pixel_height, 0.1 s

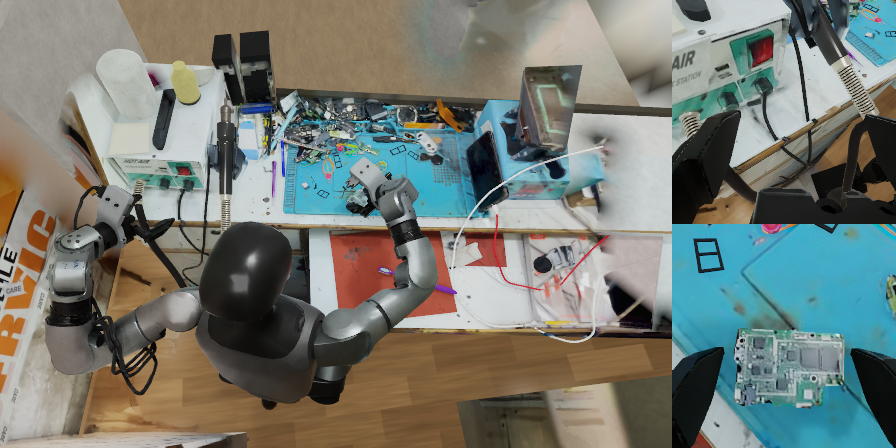R 65 966 411, -42 84 33, 70 7 71, 81. L -360 815 316, 46 59 66, 83 -1 -56, 82. Camera 1021, 0 94 33, 100 0 0

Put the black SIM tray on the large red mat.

R362195058500500500501
